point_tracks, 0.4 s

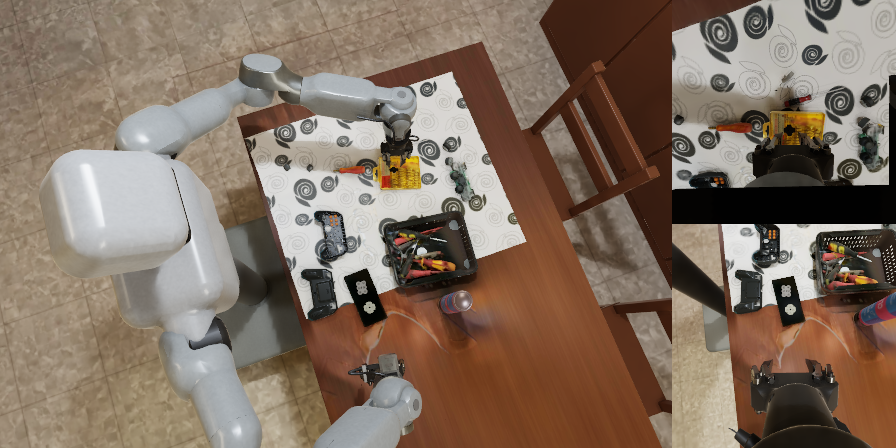R 114 368 1283, -4 2 100, 98 -17 4, 70. L 182 -182 1485, 7 38 92, 100 -9 -3, 35. Camera 1454, 0 -22 -98
0: (385.3, 375.7, 1.163)
1: (362.4, 365.6, 1.281)
2: (395.6, 359.3, 1.285)
10: (397.0, 144.3, 1.374)
11: (403.9, 164.2, 1.484)
12: (386.1, 165.9, 1.486)

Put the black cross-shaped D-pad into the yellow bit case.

0: (385.4, 375.7, 1.163)
1: (362.4, 365.6, 1.281)
2: (395.7, 359.3, 1.285)
10: (396.3, 149.1, 1.399)
11: (399.8, 168.8, 1.509)
12: (387.4, 169.9, 1.510)
